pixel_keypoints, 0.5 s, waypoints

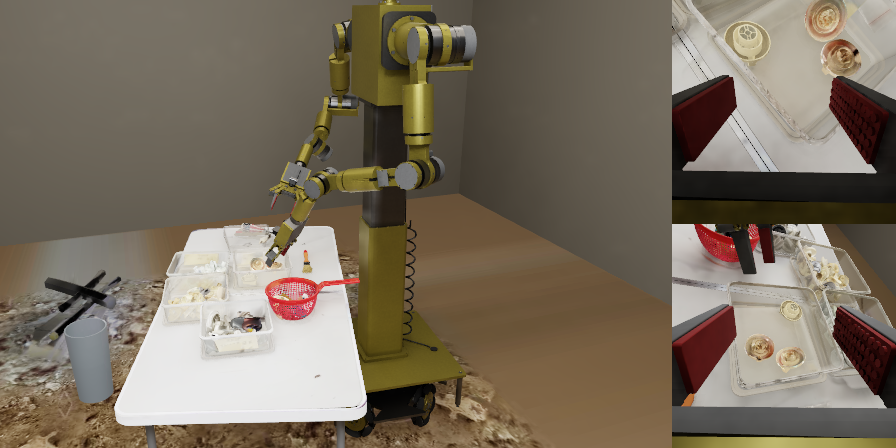R -192 -47 2094, -27 79 -55, -94 -35 -3, 67. L -198 112 1945, -39 62 68, 53 -46 72, 64. Base. Camera 884, 0 -94 -34

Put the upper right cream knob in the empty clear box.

R457442500459488500434473500 L467537431456568429434574419 B500500501
